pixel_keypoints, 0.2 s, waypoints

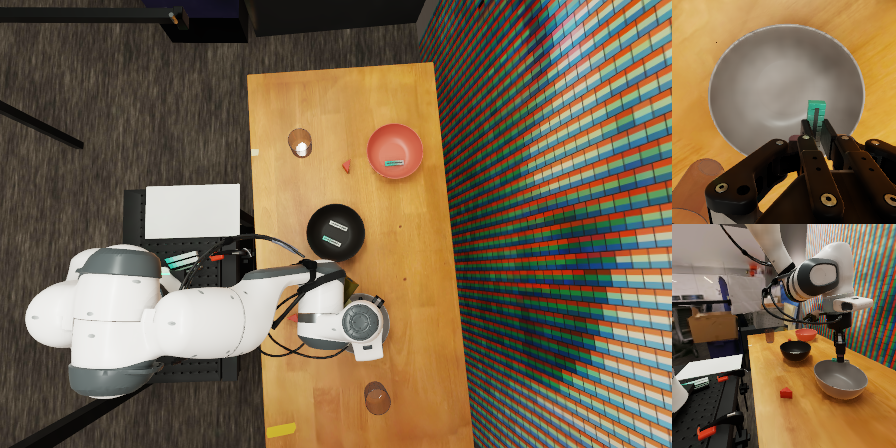R 84 257 1118, 11 20 97, 59 -80 10, 15. Camera 1246, 1 -11 -99

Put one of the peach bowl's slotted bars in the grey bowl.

R527644552527646548531637546
